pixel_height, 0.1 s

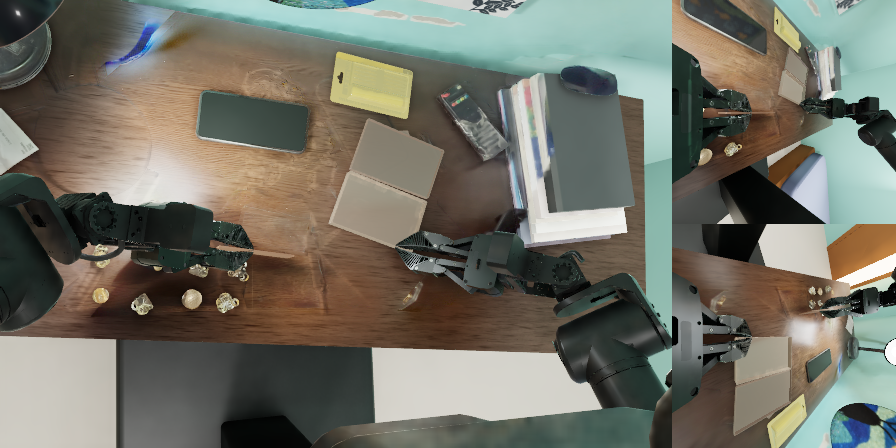R 368 839 62, -65 73 21, 31 0 95, 2. L 112 813 53, 80 60 -8, -11 1 -99, 2. Camera 856, 29 95 11, 96 -29 0

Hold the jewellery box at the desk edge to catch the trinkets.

R403249017500500500498 L245250043500500500498
